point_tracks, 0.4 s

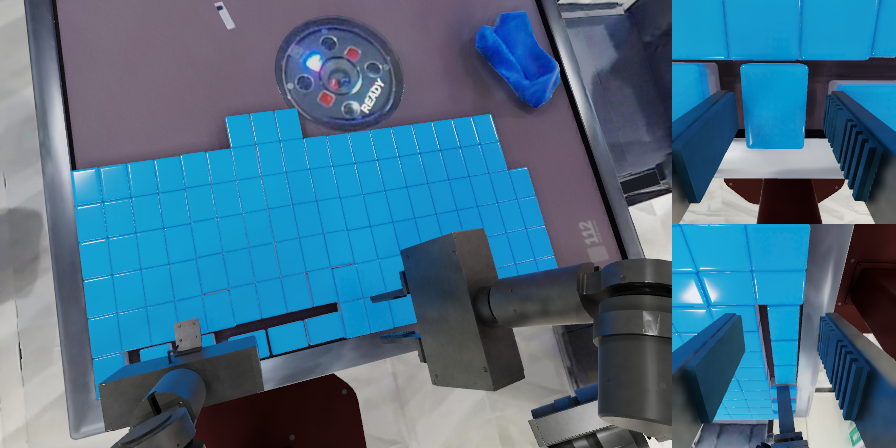R 65 116 536, -47 25 85, 21 96 -17, 41. L -175 173 563, -19 12 97, 96 -18 21, 47. Camera 653, 18 -21 -96
0: (455.7, 309.0, 0.434)
1: (382.3, 293.1, 0.541)
2: (393.5, 342.0, 0.531)
10: (190.3, 377.1, 0.447)
11: (228.8, 349.7, 0.571)
12: (176.1, 362.4, 0.556)

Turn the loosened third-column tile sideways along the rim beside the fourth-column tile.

0: (455.7, 308.9, 0.434)
1: (382.3, 293.2, 0.541)
2: (393.5, 341.8, 0.531)
10: (191.8, 375.8, 0.456)
11: (223.8, 350.4, 0.579)
12: (183.1, 360.3, 0.567)
